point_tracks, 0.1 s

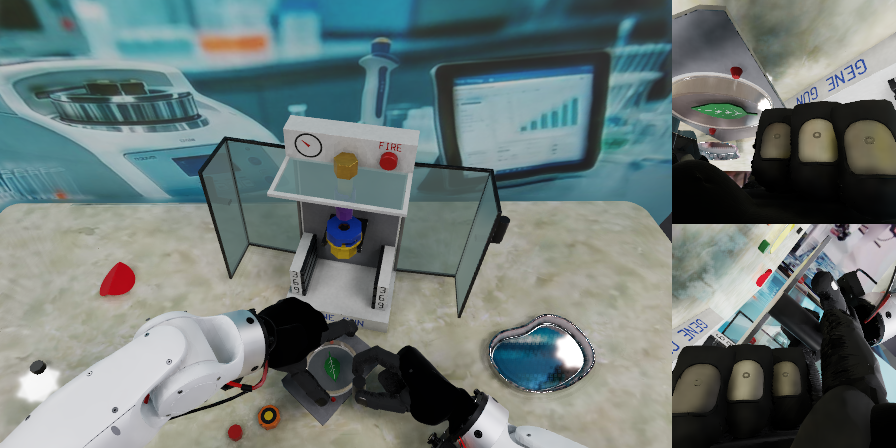R 33 228 608, -99 9 -9, 12 71 -69, 16, tips -31 -112 210, -32 -150 208, -15 -109 143, -2 -110 132, 8 -111 124. L -28 215 671, 41 73 55, 36 -69 63, 91, tips -63 72 207, -64 189 206, -10 112 139, 3 112 130, 13 114 120. Camera 715, 0 -70 -72
0: (439.7, 371.6, 0.618)
1: (357.2, 369.8, 0.620)
2: (361.2, 393.8, 0.595)
3: (-0.031, -0.112, 0.210)
4: (-0.032, -0.150, 0.208)
5: (-0.015, -0.109, 0.143)
6: (-0.002, -0.110, 0.132)
7: (0.008, -0.111, 0.124)
10: (282.2, 312.7, 0.605)
11: (331.1, 329.2, 0.706)
12: (304.0, 390.9, 0.636)
13: (-0.063, 0.072, 0.207)
14: (-0.064, 0.189, 0.206)
15: (-0.010, 0.112, 0.139)
16: (0.003, 0.112, 0.130)
17: (0.013, 0.114, 0.120)

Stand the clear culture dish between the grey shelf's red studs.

0: (440.5, 371.7, 0.618)
1: (358.9, 374.7, 0.616)
2: (361.0, 388.1, 0.602)
10: (282.3, 312.6, 0.605)
11: (331.3, 328.7, 0.707)
12: (303.7, 391.5, 0.636)
14: (-0.063, 0.189, 0.206)
